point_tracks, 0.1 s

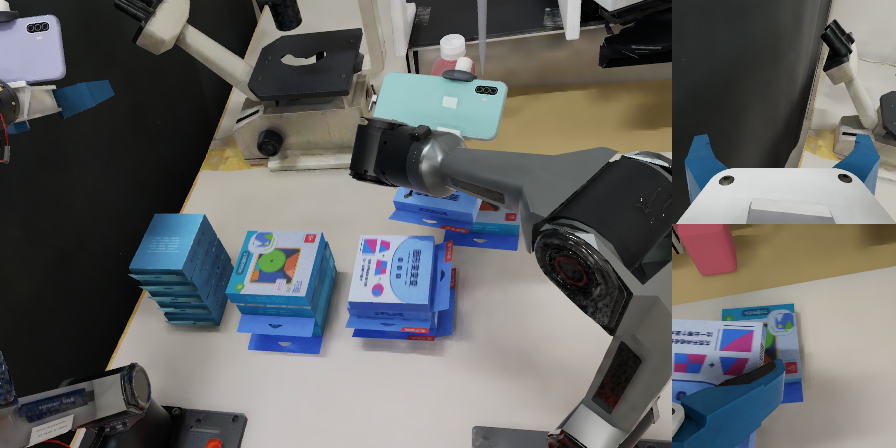R 161 -68 865, 44 -5 90, 89 18 -42, 119. L -390 -171 857, -1 -32 95, 96 -28 -9, 128. Camera 761, -21 -64 -74
0: (421.5, 175.2, 0.757)
1: (402.4, 170.3, 0.894)
2: (495.5, 184.3, 0.835)
10: (21.8, 116.9, 0.743)
11: (110.6, 88.7, 0.850)
12: (15.8, 119.1, 0.863)

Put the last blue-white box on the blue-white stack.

0: (394.7, 211.5, 0.711)
1: (380.6, 205.3, 0.841)
2: (452.5, 209.2, 0.808)
10: (21.7, 116.9, 0.743)
11: (110.6, 88.6, 0.850)
12: (15.5, 119.0, 0.863)
